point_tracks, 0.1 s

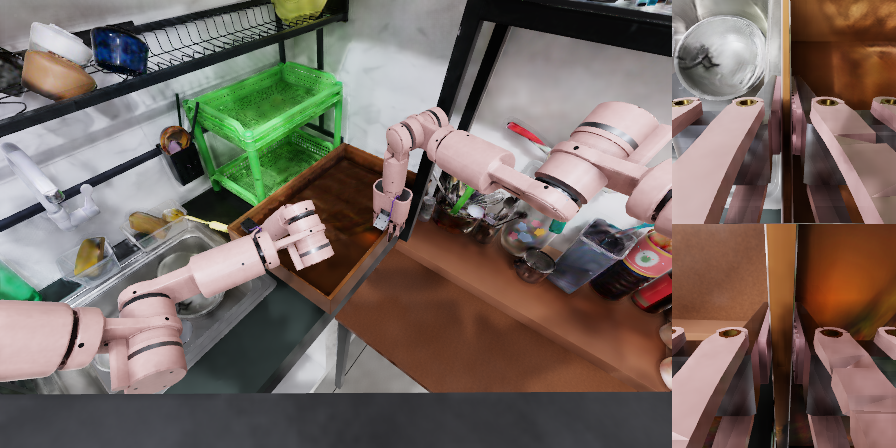R 141 31 799, 8 56 83, -80 -45 39, 10. L -230 61 762, -51 25 83, 60 -59 55, 5. Base. Camera 711, 2 -66 -75
0: (390.4, 208.9, 0.700)
1: (392.2, 237.8, 0.793)
2: (382.6, 232.6, 0.805)
10: (261.8, 237.6, 0.663)
11: (251.9, 244.4, 0.768)
12: (244.7, 250.4, 0.755)
base: (0.000, 0.000, 0.000)

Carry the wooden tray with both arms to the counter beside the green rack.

0: (390.8, 211.5, 0.707)
1: (391.0, 238.8, 0.802)
2: (384.7, 235.5, 0.810)
10: (264.0, 241.2, 0.669)
11: (253.0, 248.4, 0.773)
12: (247.3, 253.3, 0.762)
